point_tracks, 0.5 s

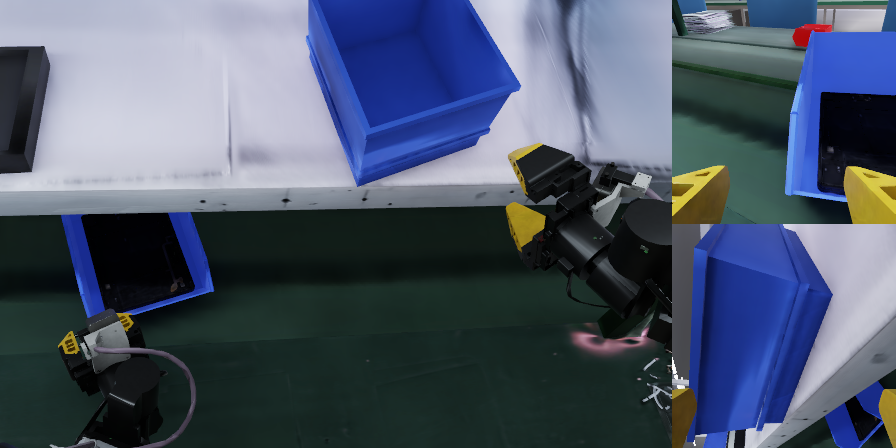R 217 -45 748, -50 -64 58, 18 58 79, 94. L -371 162 967, -56 -63 53, 83 -37 43, 58. Camera 1074, 13 -56 -82
0: (592.3, 253.4, 0.678)
1: (520.6, 153.8, 0.703)
2: (516.1, 214.3, 0.794)
10: (124.4, 390.1, 0.903)
11: (119.4, 318.6, 0.984)
12: (69.1, 341.2, 0.951)

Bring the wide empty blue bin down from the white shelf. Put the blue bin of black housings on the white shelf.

0: (548.4, 231.3, 0.672)
1: (495.5, 121.2, 0.693)
2: (471.0, 191.2, 0.780)
10: (125.1, 390.3, 0.904)
11: (119.4, 318.5, 0.983)
12: (69.6, 341.7, 0.951)
